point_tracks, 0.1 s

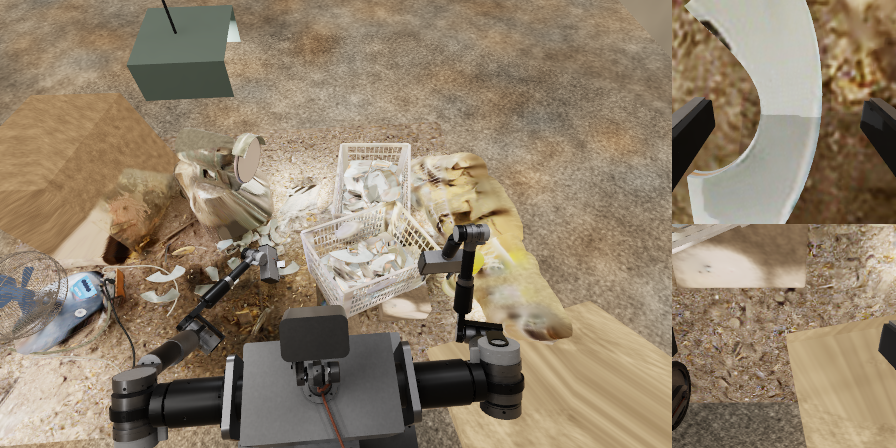R 352 190 1297, 0 56 83, 100 -6 4, 82. L -247 212 1680, 34 33 88, 14 91 -39, 61. Camera 1576, 0 -53 -85
0: (443.9, 261.7, 1.197)
1: (421.3, 278.6, 1.295)
2: (449.7, 276.7, 1.299)
10: (268.9, 264.3, 1.574)
11: (282.7, 278.9, 1.664)
12: (281.2, 261.9, 1.695)

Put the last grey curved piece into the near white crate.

0: (443.9, 261.7, 1.197)
1: (421.3, 278.7, 1.295)
2: (449.7, 276.7, 1.299)
10: (269.2, 264.3, 1.576)
11: (283.0, 278.9, 1.666)
12: (281.5, 261.9, 1.698)
